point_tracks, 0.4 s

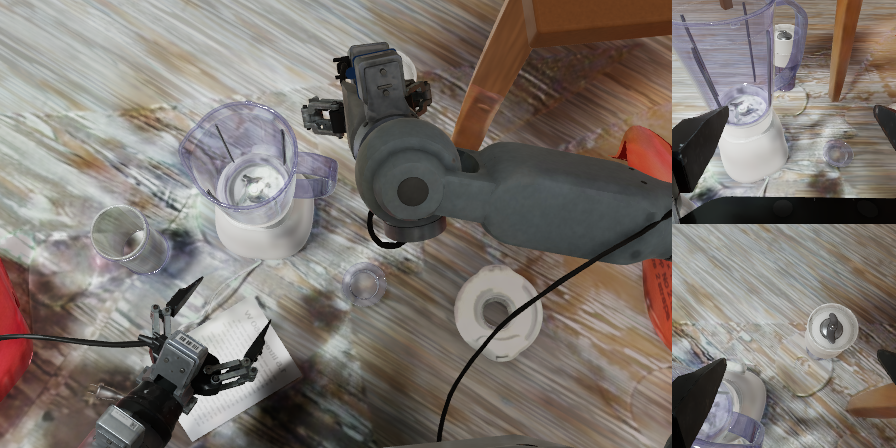R 26 -161 1023, -12 -39 91, 98 -20 5, 101. L -119 90 1006, 48 -67 57, 85 52 -11, 95. Camera 1333, 0 -19 -98
0: (374.0, 117.5, 0.914)
1: (308.5, 100.0, 1.020)
2: (406.9, 80.9, 1.026)
10: (176.6, 378.4, 0.938)
11: (276.6, 325.9, 1.000)
12: (195.4, 274.7, 1.012)

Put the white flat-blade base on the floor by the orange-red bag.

0: (368.6, 93.0, 0.953)
1: (309.5, 73.9, 1.060)
2: (405.4, 61.5, 1.064)
10: (201.3, 373.5, 0.954)
11: (299.5, 324.8, 1.013)
12: (225.2, 272.4, 1.025)
